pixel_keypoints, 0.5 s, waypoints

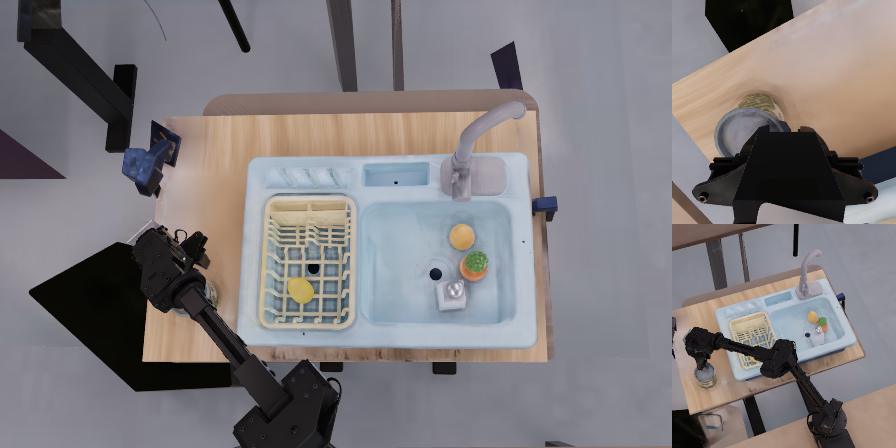R -201 69 925, 11 24 96, 45 -88 17, 24. Camera 959, -9 -24 -97

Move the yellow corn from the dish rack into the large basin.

R324539460347589465364543466
